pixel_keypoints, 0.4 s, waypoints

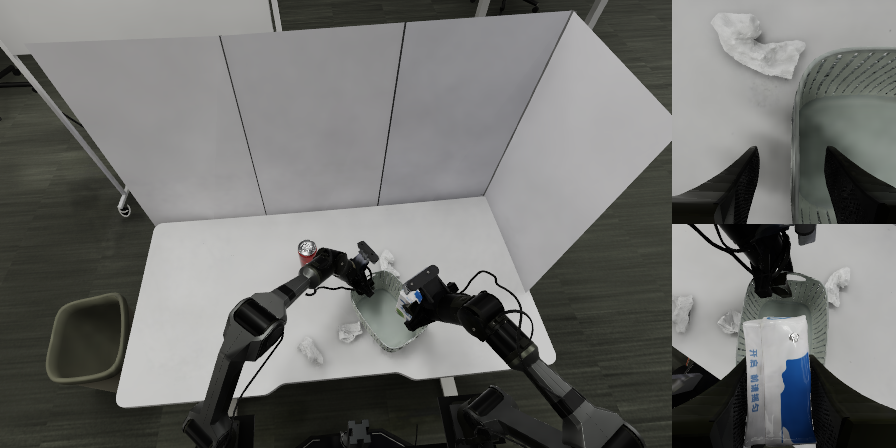R 180 182 860, -35 11 93, 77 -54 35, 36. L 85 172 1095, 43 38 81, 55 60 -58, 46. Camera 1074, -2 -57 -82

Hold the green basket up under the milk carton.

R610625500574621507581613493 L513569501536595504524575499
